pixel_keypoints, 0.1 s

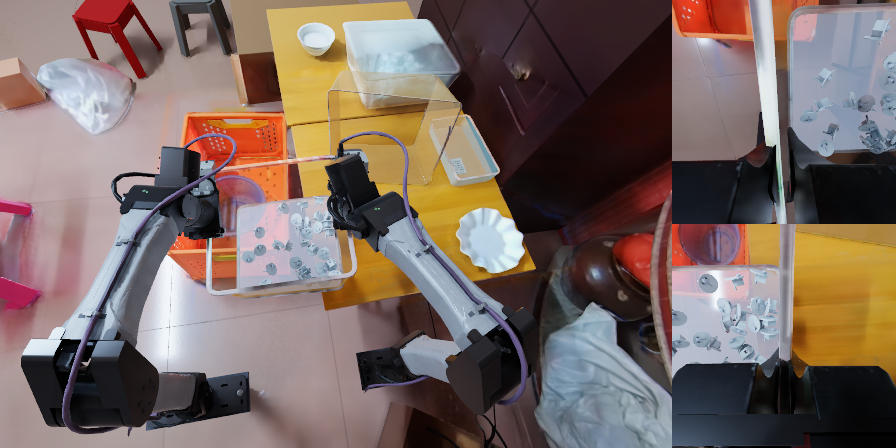R 17 -21 750, -16 -21 96, 98 -9 15, 6. L -262 17 737, 1 4 100, 99 -11 0, 8. Camera 844, 8 -42 -90

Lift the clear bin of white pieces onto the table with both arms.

R555488526530474519538472519 L401500484417501487409504485
